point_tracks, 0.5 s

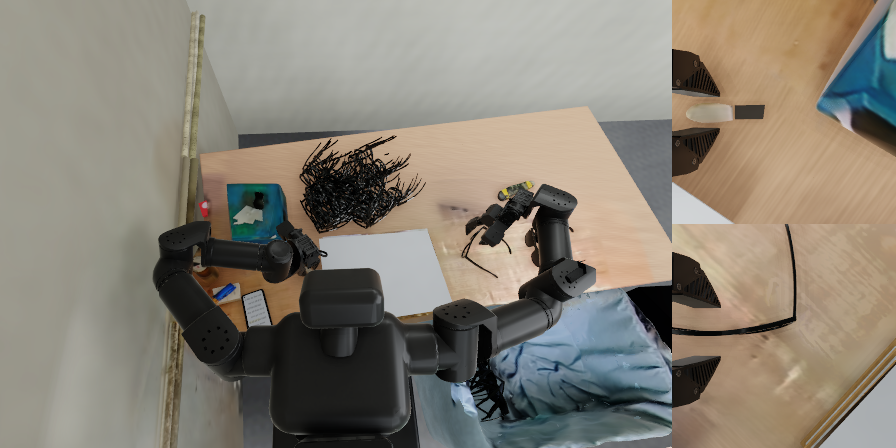R 495 43 1276, -11 41 91, -77 -61 19, 47. L -97 159 1270, 0 48 88, 79 -53 29, 31. Camera 1219, -2 -45 -89
0: (492.8, 222.1, 1.168)
1: (483.8, 242.0, 1.270)
2: (467.9, 230.3, 1.283)
10: (306.1, 255.5, 1.165)
11: (314.3, 265.1, 1.278)
12: (302.5, 273.2, 1.263)

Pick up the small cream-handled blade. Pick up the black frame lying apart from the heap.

0: (490.4, 224.3, 1.182)
1: (481.5, 243.8, 1.284)
2: (466.0, 232.4, 1.297)
10: (306.2, 256.5, 1.171)
11: (314.2, 266.2, 1.283)
12: (302.8, 274.2, 1.269)
